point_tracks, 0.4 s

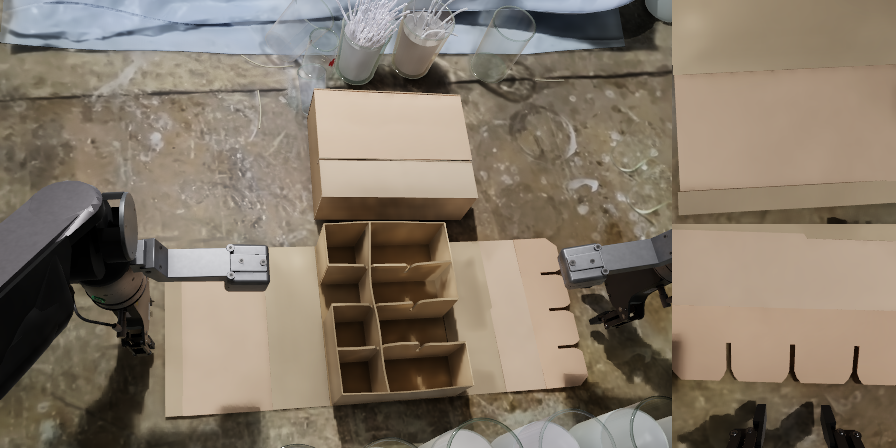R 348 102 947, -28 42 87, -10 -91 40, 43. L -226 115 836, -6 41 91, 10 91 -40, 46. Camera 859, 17 -42 -89
0: (655.4, 268.0, 0.843)
1: (601.6, 323.0, 0.934)
2: (589.8, 278.3, 0.959)
10: (123.6, 288.8, 0.726)
11: (145.1, 348.7, 0.823)
12: (145.6, 295.1, 0.849)

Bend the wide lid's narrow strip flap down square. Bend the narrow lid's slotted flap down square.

0: (650.6, 271.1, 0.850)
1: (597.8, 325.8, 0.941)
2: (586.1, 281.7, 0.966)
10: (127.9, 292.2, 0.734)
11: (148.1, 351.3, 0.830)
12: (148.5, 299.2, 0.856)
